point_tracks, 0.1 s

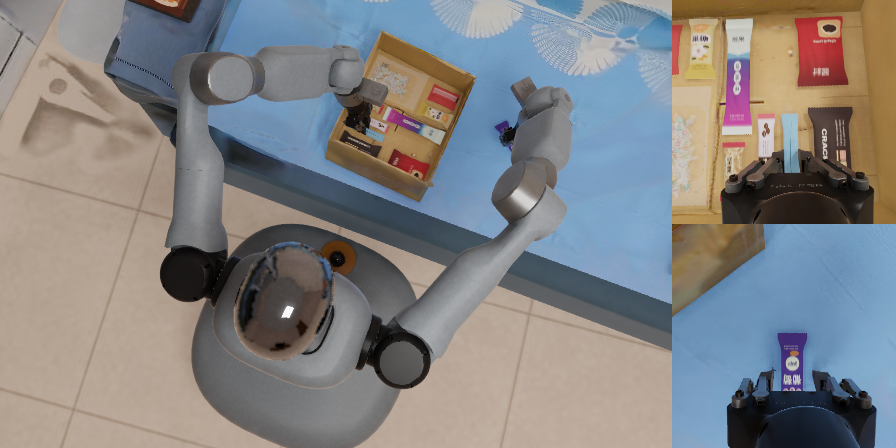R 444 -215 1816, -3 11 99, 89 -45 7, 47. L 74 -237 1804, 21 32 92, -42 88 -21, 16. Camera 1737, 0 -19 -98
0: (525.0, 127.6, 1.696)
1: (499.9, 144.9, 1.813)
2: (522.8, 133.3, 1.818)
10: (357.0, 107.3, 1.693)
11: (362.6, 136.1, 1.800)
12: (368.6, 123.7, 1.808)

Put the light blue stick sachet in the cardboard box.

0: (524.6, 128.1, 1.697)
1: (499.7, 145.3, 1.814)
2: (522.0, 134.0, 1.819)
10: (356.9, 107.2, 1.693)
11: (362.9, 135.2, 1.801)
12: (368.1, 124.3, 1.808)
